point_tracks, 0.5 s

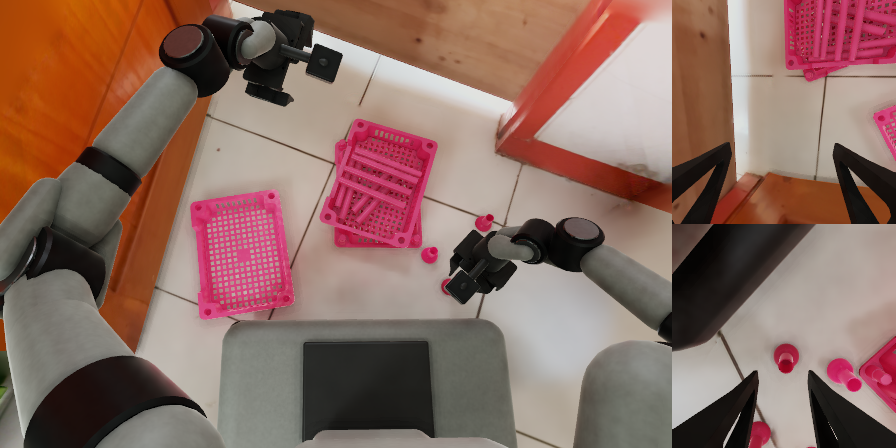R 242 106 864, -25 53 81, -71 -67 22, 41. L -65 -250 739, 33 2 95, -33 94 10, 88. Camera 942, 1 -30 -95
0: (496.4, 249.4, 0.767)
1: (475.0, 291.0, 0.858)
2: (450.3, 268.5, 0.871)
10: (261.0, 41.7, 0.625)
11: (285.7, 103.0, 0.744)
12: (307.3, 38.7, 0.733)

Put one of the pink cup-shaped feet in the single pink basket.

0: (494.7, 250.1, 0.774)
1: (473.5, 291.2, 0.865)
2: (448.7, 268.6, 0.878)
10: (261.9, 43.9, 0.626)
11: (286.2, 105.3, 0.745)
12: (308.0, 40.0, 0.734)
